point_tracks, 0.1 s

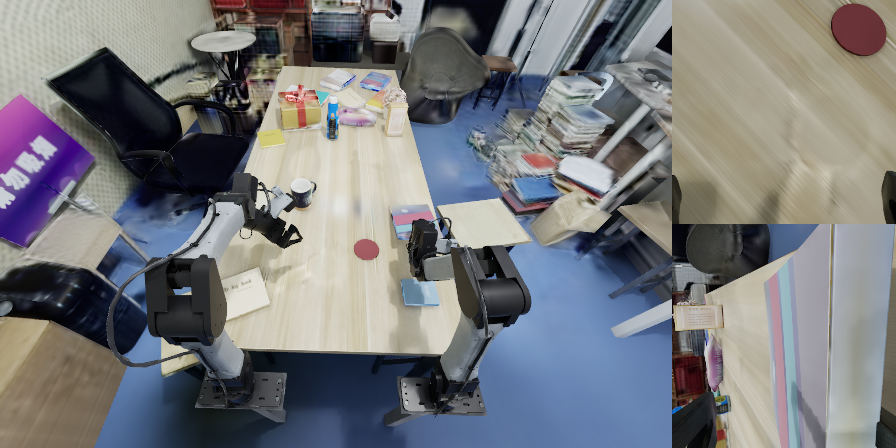R 289 19 929, 28 -42 86, -3 89 45, 63. L -142 19 810, 51 23 83, 71 44 -55, 98. Camera 802, 3 -64 -77
0: (420.4, 246.8, 0.826)
1: (423.1, 218.5, 0.911)
2: (418.9, 240.2, 0.948)
10: (257.8, 220.6, 0.710)
11: (300.6, 239.7, 0.777)
12: (276.4, 221.6, 0.842)

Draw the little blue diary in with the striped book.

0: (419.2, 244.6, 0.836)
1: (421.0, 216.8, 0.931)
2: (416.6, 249.1, 0.964)
10: (257.7, 220.6, 0.710)
11: (300.5, 239.7, 0.777)
12: (276.3, 221.6, 0.842)
